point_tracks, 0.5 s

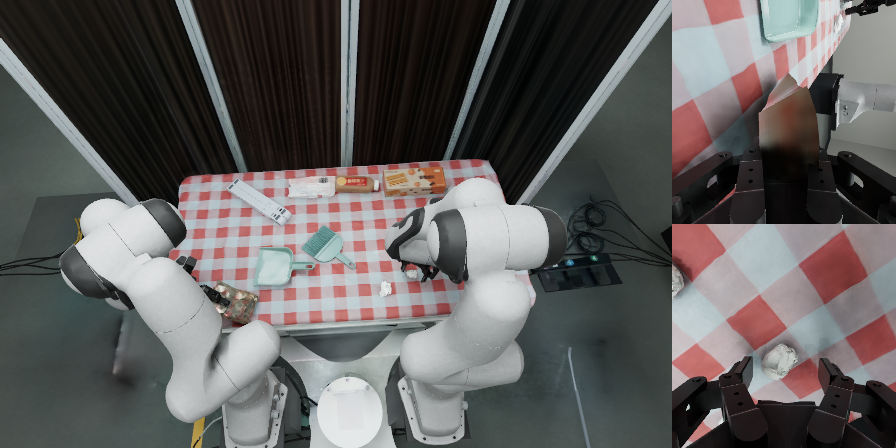R 253 160 1304, -8 64 76, 84 46 -29, 60. L -343 245 1234, 87 44 23, 41 -37 -84, 27. Camera 1236, -1 -51 -86
0: (423.0, 251.4, 1.213)
1: (403.0, 267.2, 1.316)
2: (425.0, 279.3, 1.293)
10: (187.2, 287.7, 1.207)
11: (225.7, 302.0, 1.215)
12: (223.1, 305.1, 1.254)

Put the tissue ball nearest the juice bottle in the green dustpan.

0: (422.0, 250.1, 1.220)
1: (401.5, 265.7, 1.323)
2: (423.2, 278.2, 1.300)
10: (187.4, 286.6, 1.213)
11: (226.0, 300.0, 1.221)
12: (223.5, 303.2, 1.260)
